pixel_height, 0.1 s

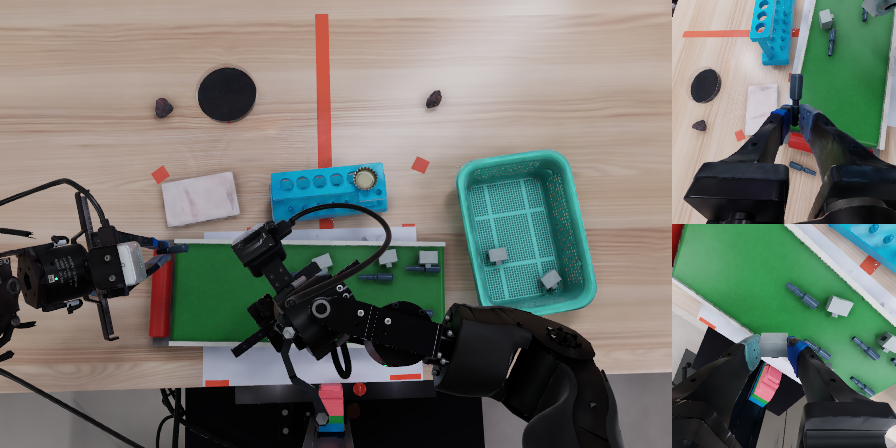R -49 750 28, -20 98 8, 80 12 59, 23. L -199 723 87, 70 65 28, 18 22 -96, 7. Camera 856, 1 99 17, 100 -1 0

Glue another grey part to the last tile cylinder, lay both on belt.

R287309100501498496490 L155255130498501504493
